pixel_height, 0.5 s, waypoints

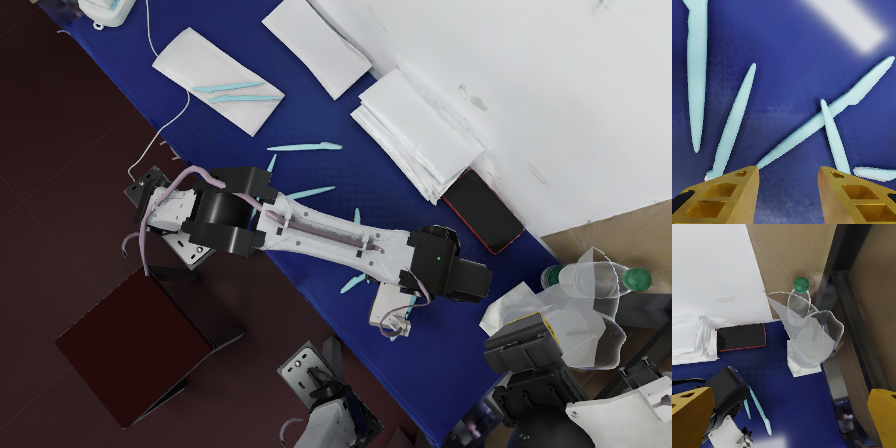R 224 409 -87, 60 70 38, 54 0 -84, 94. L 99 756 28, -6 100 2, -98 -6 20, 35. Camera 812, 0 99 14, 100 0 0

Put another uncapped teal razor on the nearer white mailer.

R574379403500500500500 L363244020500462496501
